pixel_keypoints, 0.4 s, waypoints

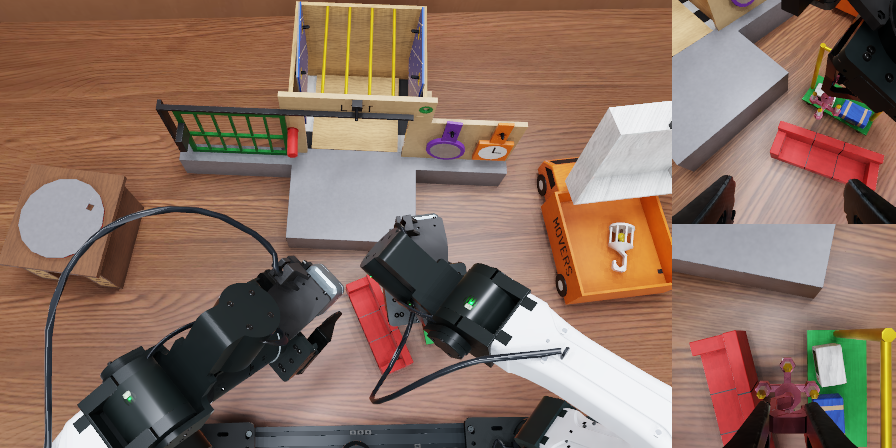R 106 81 779, -6 -6 100, 99 -14 5, 18. L -23 93 680, 58 -27 77, 67 70 -25, 51. Camera 893, 0 -33 -94

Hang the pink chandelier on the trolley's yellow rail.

R612608498578583498602578498 L411681500499647501463586499
